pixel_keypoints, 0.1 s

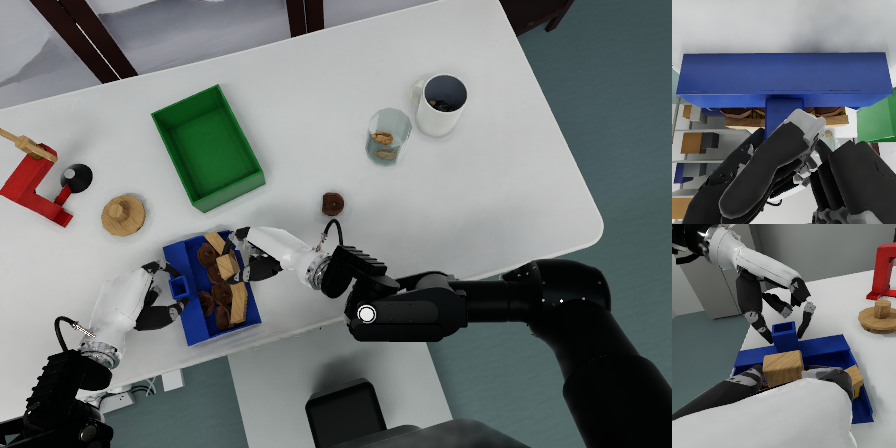R -176 72 728, -87 45 21, -32 -84 45, 37, tips -18 136 187, -13 184 188, -25 143 149, -46 147 143, -68 151 138. L -251 106 740, 72 -8 69, -33 -91 25, 34, tips 44 115 189, 44 187 194, 49 130 148, 69 135 140, 89 138 129. Camera 810, 0 -27 -96

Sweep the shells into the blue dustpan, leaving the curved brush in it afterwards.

R454518502394582509390554495t500500500 L270618500346582496351610504t500500500i500499500
